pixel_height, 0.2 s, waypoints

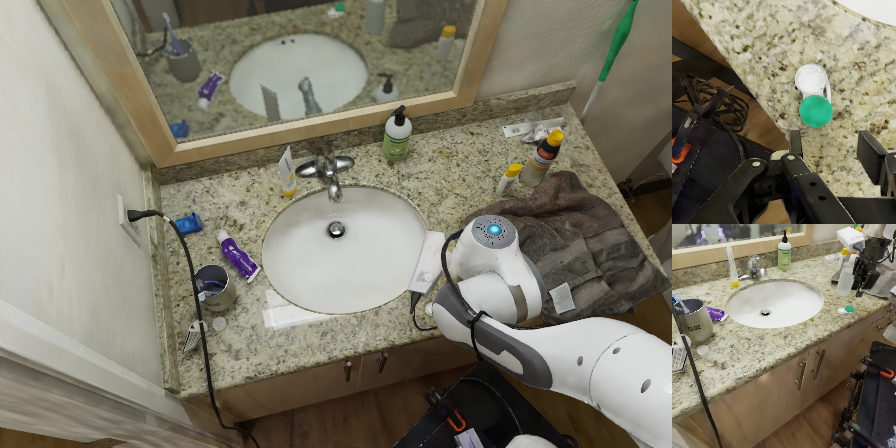R 250 1084 366, 0 100 0, 36 0 93, 45. Camera 1172, 0 89 45, 100 0 0

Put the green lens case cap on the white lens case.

done
